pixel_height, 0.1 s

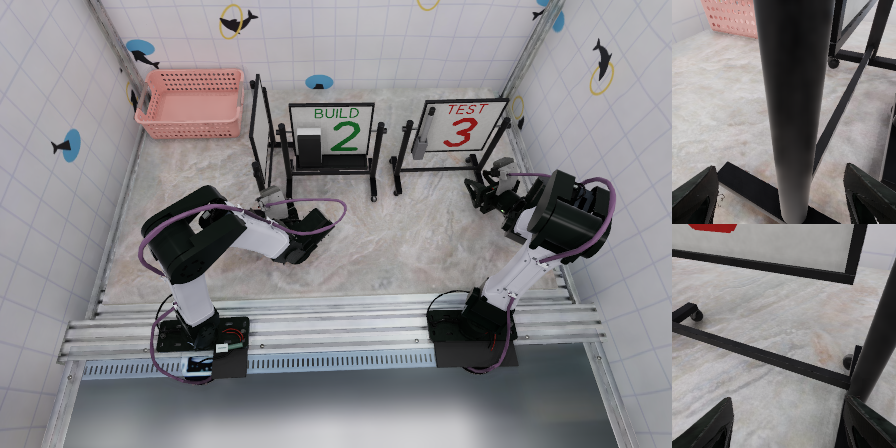R 383 803 579, -44 28 85, 89 2 46, 59. L -166 811 493, -51 28 81, 85 4 53, 66. Camera 881, 1 88 48, 100 -2 0

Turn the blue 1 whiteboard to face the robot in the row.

R477179078500500500499 L270209085489518488499
